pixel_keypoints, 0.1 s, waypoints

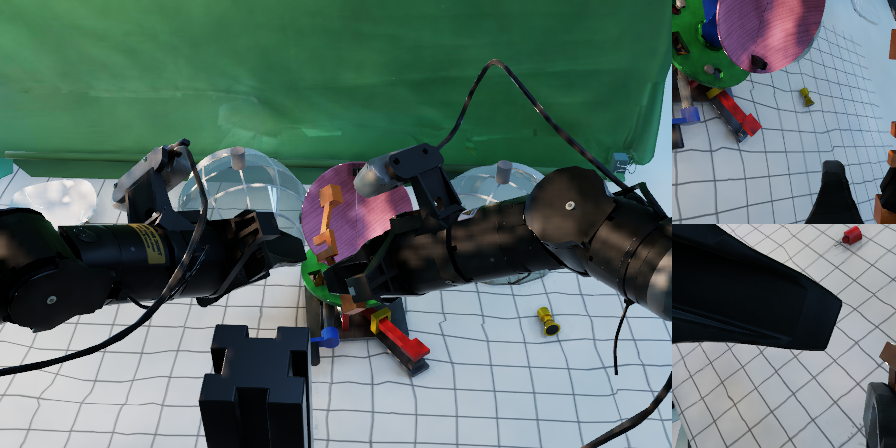R 6 45 658, -75 22 62, 57 -25 78, 3. L -56 27 650, 64 0 76, 70 -41 -59, 38. Camera 718, 0 -77 -64

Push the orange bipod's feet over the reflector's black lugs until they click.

R606537525489579526501570520 L324551495462518491417558497
